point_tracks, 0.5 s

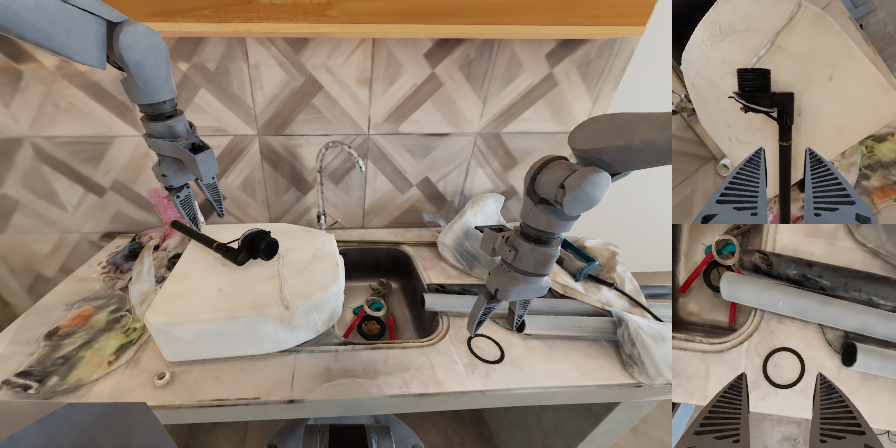R 339 221 588, -1 85 53, 98 -9 15, 88. L -295 -11 626, 1 74 67, -58 55 -60, 51. Base. Camera 560, 0 -86 -50
0: (511.8, 285.6, 0.525)
1: (469.7, 329.5, 0.580)
2: (514.4, 322.2, 0.597)
10: (188.5, 174.3, 0.545)
11: (194.4, 228.0, 0.604)
12: (221.1, 211.2, 0.647)
base: (0.000, 0.000, 0.000)

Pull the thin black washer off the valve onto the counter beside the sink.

0: (521.5, 255.2, 0.499)
1: (475.9, 303.8, 0.555)
2: (522.9, 296.8, 0.572)
10: (188.5, 174.3, 0.545)
11: (194.2, 228.1, 0.604)
12: (221.2, 211.1, 0.647)
